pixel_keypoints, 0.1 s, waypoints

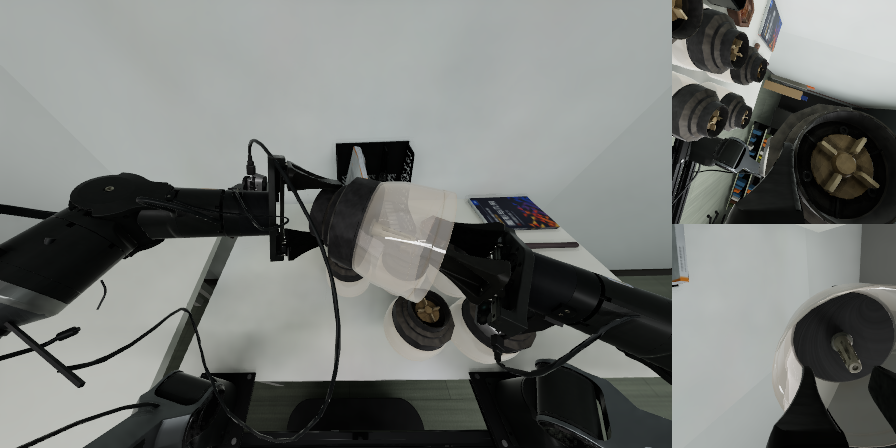R 127 24 236, -84 -38 39, -55 53 -65, 45. L -12 -16 272, 94 -2 33, 14 -88 -46, 76. Camera 539, -3 -68 -73

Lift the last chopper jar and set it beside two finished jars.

R724603501605508494594552508 L429474556521445538510517507
